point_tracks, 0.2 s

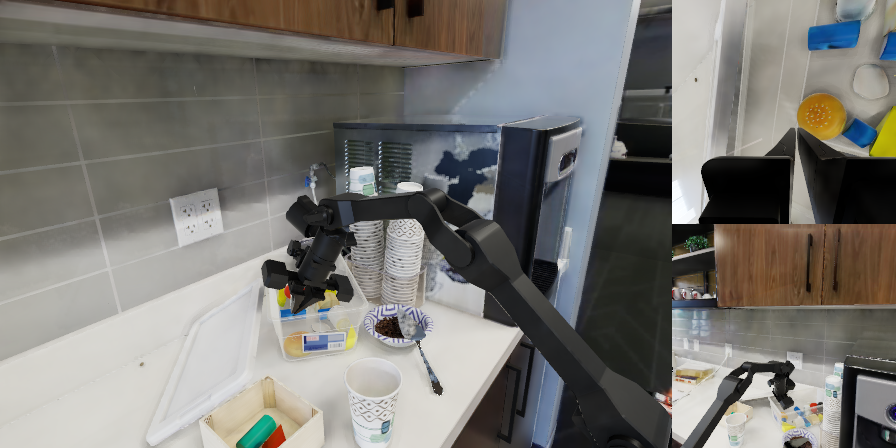R -83 174 778, -42 83 38, 87 25 43, 2. Camera 513, -4 -95 -32
0: (318.9, 262.6, 0.732)
1: (290.4, 307.8, 0.773)
2: (300.3, 309.4, 0.782)

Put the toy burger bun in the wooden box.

0: (318.4, 266.7, 0.743)
1: (290.0, 312.2, 0.780)
2: (300.6, 313.8, 0.791)
